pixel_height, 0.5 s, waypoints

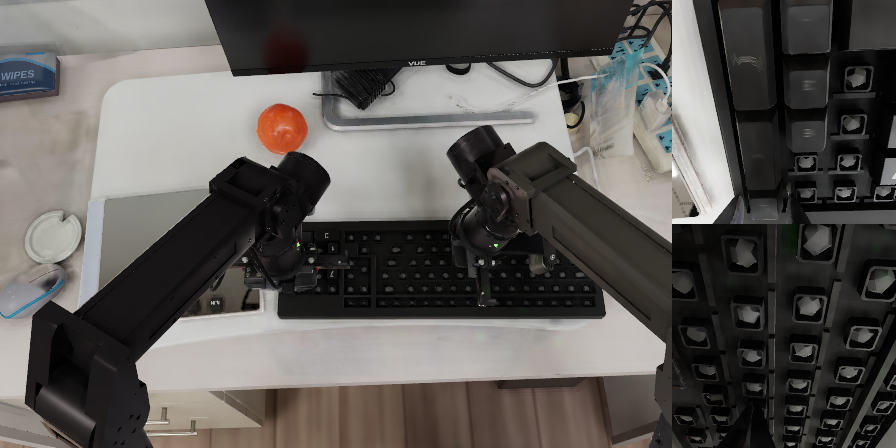R 97 843 311, -24 97 0, -2 0 -100, 0. L -131 836 276, -1 100 -8, 100 1 -2, 24. Camera 867, -7 91 40, 100 8 0

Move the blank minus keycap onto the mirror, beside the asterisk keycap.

R455262017498499501500 L287283041500500500476
